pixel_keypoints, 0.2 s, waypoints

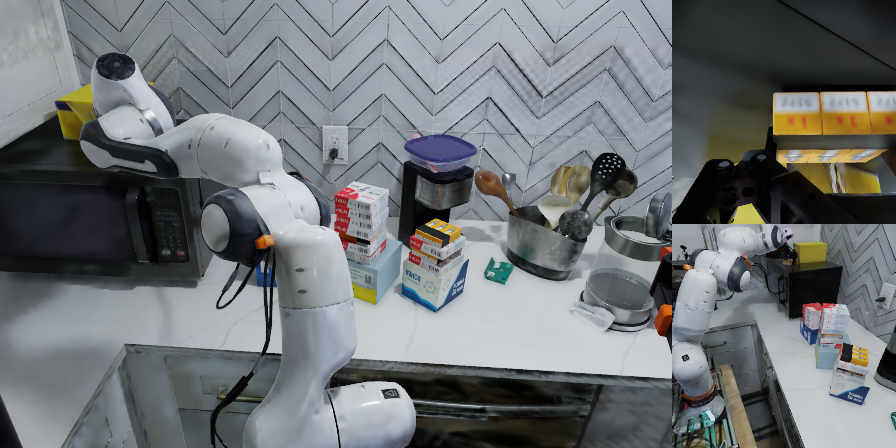R -530 -181 1245, -36 33 87, -86 26 -45, 73. Camera 835, 1 -86 -51

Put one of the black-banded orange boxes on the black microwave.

R280349498292381492270388506
